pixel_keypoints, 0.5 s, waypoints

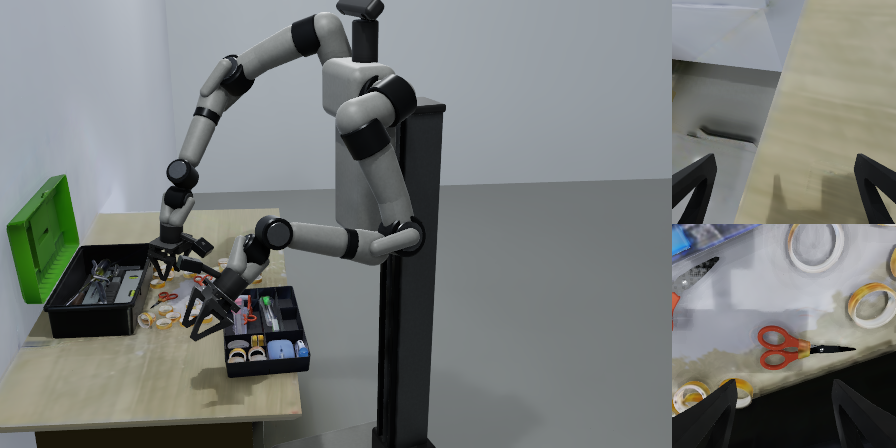R -416 120 1888, -11 92 38, -35 32 -88, 60. L -277 200 1450, -64 75 -13, -36 -15 92, 89. Base. Camera 836, 0 -94 -34

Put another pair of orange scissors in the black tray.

R339540511347593512328614509 L398584500353643500363667500 B500500500
